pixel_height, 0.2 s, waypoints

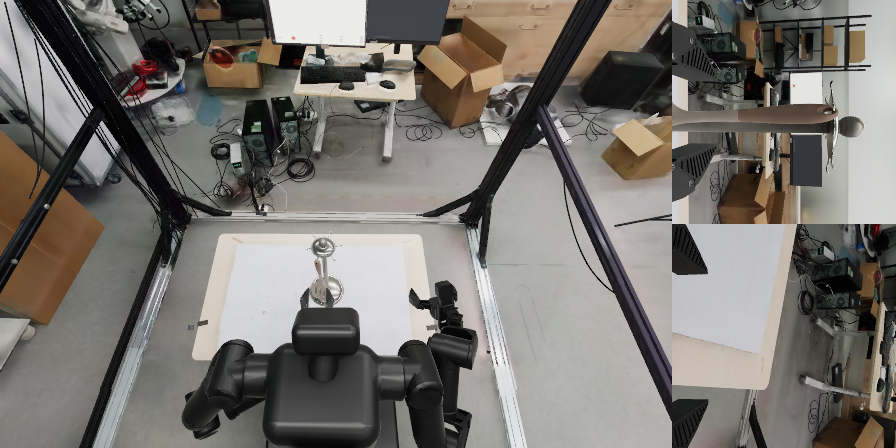R 317 1218 537, -17 59 79, 97 -2 23, 108. L -79 1188 503, 3 7 100, 100 0 -3, 60. Camera 1451, -1 83 56, 100 1 0

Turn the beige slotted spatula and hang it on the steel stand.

L318294263499500500501
